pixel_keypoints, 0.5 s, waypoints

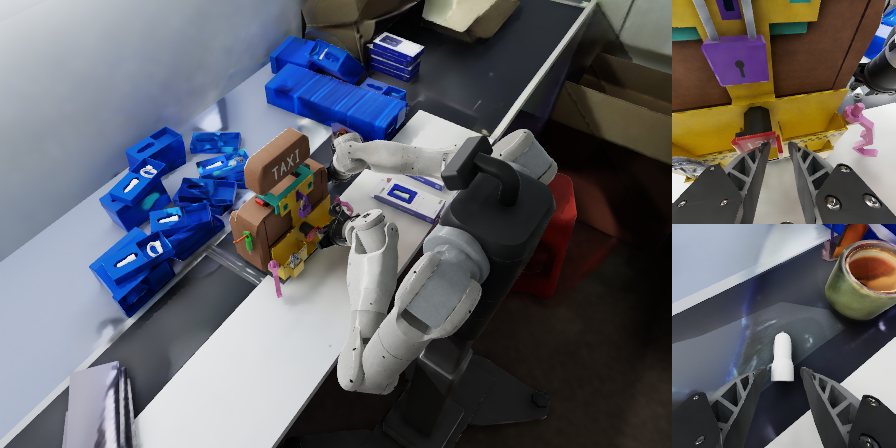R -1 -147 1688, -19 19 96, 93 -27 24, 39. L -36 20 1430, -51 -4 86, 75 -51 42, 21. Camera 1227, 0 -64 -77

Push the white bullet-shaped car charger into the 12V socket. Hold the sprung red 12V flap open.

R507419503493437503506432502 L510514502492506501483515503
